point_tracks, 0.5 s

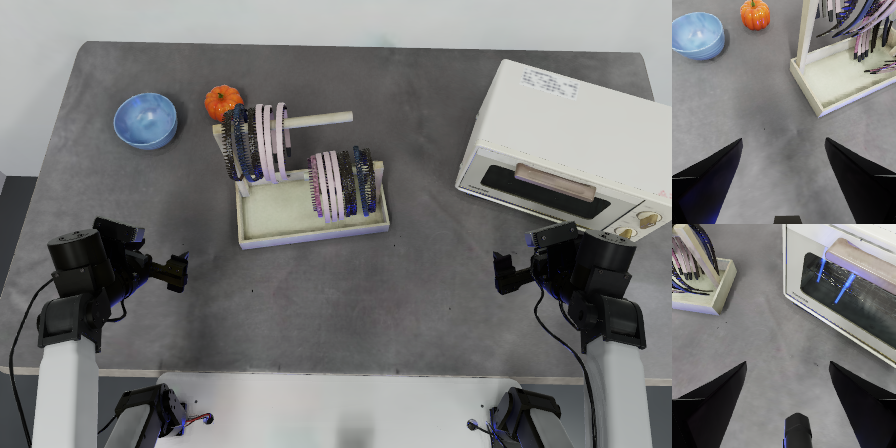R 309 44 808, -19 -32 93, 96 -27 10, 79. L -295 45 814, 20 -30 93, 96 27 -12, 79. Camera 929, -1 -38 -93
0: (564.2, 280.6, 0.696)
1: (492.1, 258.4, 0.803)
2: (545.9, 242.3, 0.813)
10: (118.5, 279.2, 0.702)
11: (189.4, 258.4, 0.808)
12: (136.3, 242.3, 0.820)

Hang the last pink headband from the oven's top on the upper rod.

0: (564.2, 280.6, 0.696)
1: (491.7, 258.5, 0.803)
2: (546.3, 242.2, 0.813)
10: (117.5, 278.0, 0.699)
11: (189.0, 255.9, 0.804)
12: (135.1, 239.5, 0.816)
